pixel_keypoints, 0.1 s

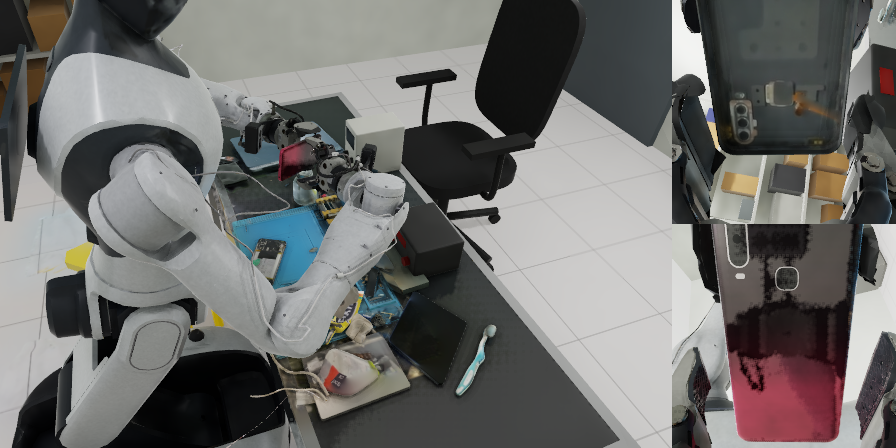R -67 -147 1166, -63 -44 64, -11 87 49, 90. L -59 -172 1213, 63 44 -65, -10 87 48, 76. Camera 909, 0 -75 -66

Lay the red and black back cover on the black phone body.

R499433504468370505464434502 L447366500473416498477365502
